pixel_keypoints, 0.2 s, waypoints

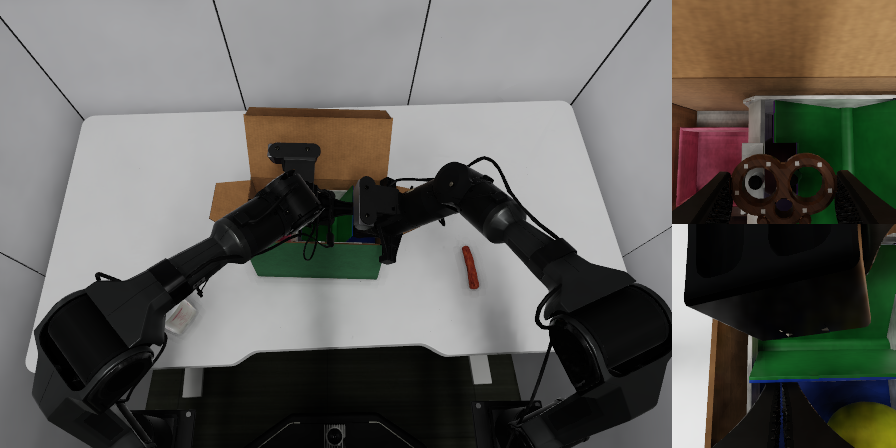R 39 12 778, -61 28 74, 5 -92 39, 0. L -53 -27 771, 1 0 100, 100 4 -1, 52. Camera 880, 0 -42 -91

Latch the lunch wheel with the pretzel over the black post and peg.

L461473504485478504449476503
